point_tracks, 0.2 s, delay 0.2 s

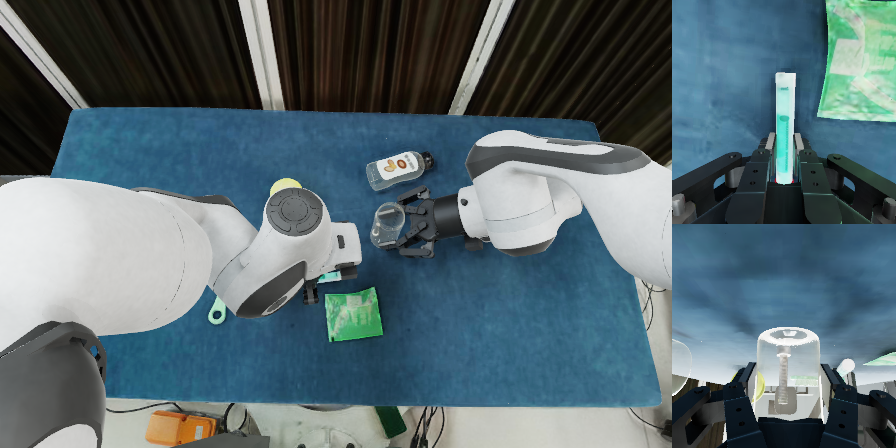R 98 11 890, -83 19 52, -1 93 -36, 52. L -50 101 871, 0 36 93, 15 92 -35, 14. Camera 873, 1 -36 -93
0: (447.0, 217.1, 0.827)
1: (386.5, 212.4, 0.903)
2: (387.7, 247.6, 0.877)
10: (305.3, 259.8, 0.759)
11: (310.4, 287.1, 0.865)
12: (308.1, 269.4, 0.877)

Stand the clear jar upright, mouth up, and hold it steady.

0: (446.3, 217.7, 0.826)
1: (386.3, 222.8, 0.895)
2: (386.9, 238.6, 0.884)
10: (305.3, 259.8, 0.759)
11: (311.7, 297.6, 0.858)
12: (306.8, 259.3, 0.884)
